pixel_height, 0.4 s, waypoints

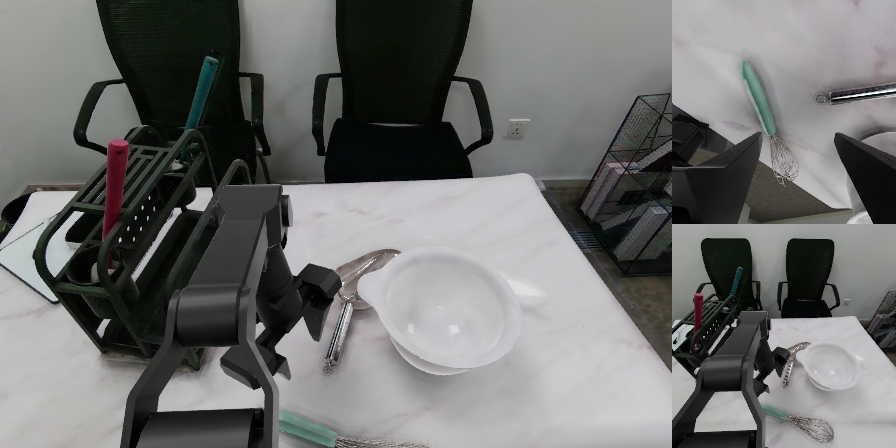R -43 528 278, 23 96 -17, 55 2 84, 66. Camera 642, 1 70 71, 100 -1 0

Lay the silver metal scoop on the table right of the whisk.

R303347121500504499499
